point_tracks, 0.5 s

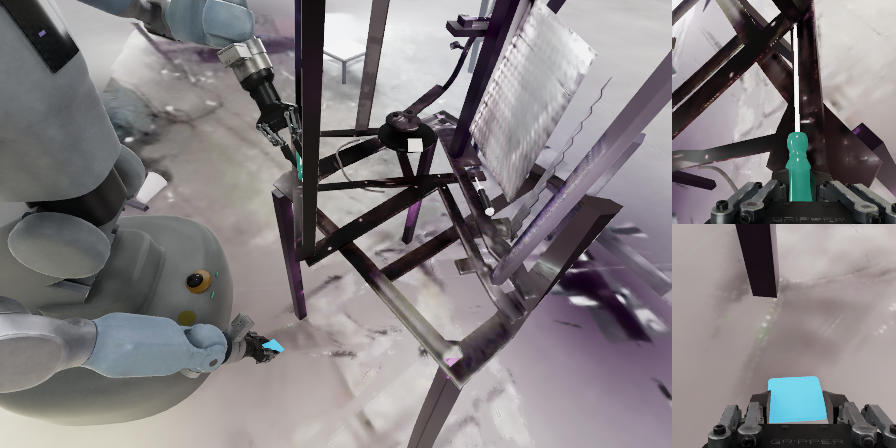R -187 363 1016, 35 32 88, 70 53 -47, 45. L -74 -126 724, 44 87 25, -88 36 29, 18. Camera 1026, 0 -67 -74
0: (249.4, 347.0, 0.910)
1: (266.1, 339.5, 1.031)
2: (279.6, 354.9, 1.000)
10: (273.3, 109.9, 0.695)
11: (293.0, 167.7, 0.730)
12: (308.6, 160.1, 0.719)

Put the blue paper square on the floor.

0: (249.4, 346.9, 0.910)
1: (267.2, 340.8, 1.028)
2: (278.5, 353.6, 1.003)
10: (273.3, 109.8, 0.695)
11: (290.6, 168.8, 0.731)
12: (311.2, 158.7, 0.716)
